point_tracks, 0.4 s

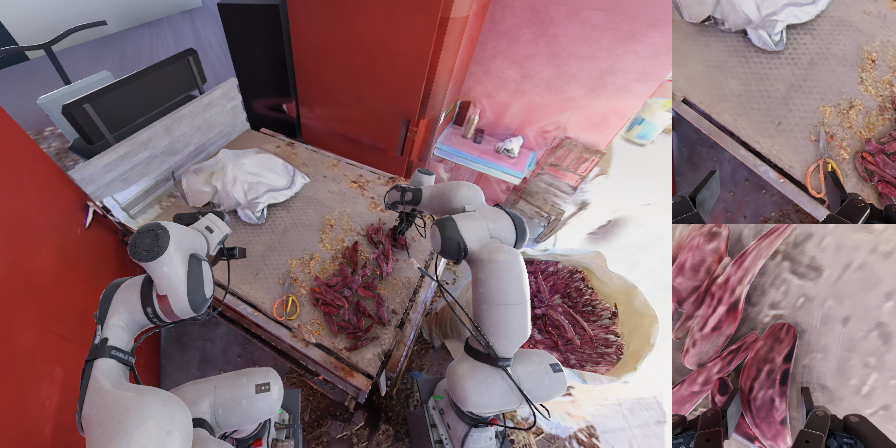R 288 58 1325, -14 73 67, 73 -38 57, 53. L -318 92 820, -3 17 98, 100 -6 4, 89. Camera 1093, -1 -63 -78
0: (407.1, 217.3, 1.244)
1: (394.0, 240.0, 1.304)
2: (403.7, 233.5, 1.345)
10: (206.4, 253.4, 0.702)
11: (243.4, 255.3, 0.823)
12: (204.4, 257.8, 0.818)

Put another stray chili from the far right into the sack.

0: (407.0, 217.2, 1.245)
1: (394.7, 239.3, 1.308)
2: (402.9, 233.9, 1.343)
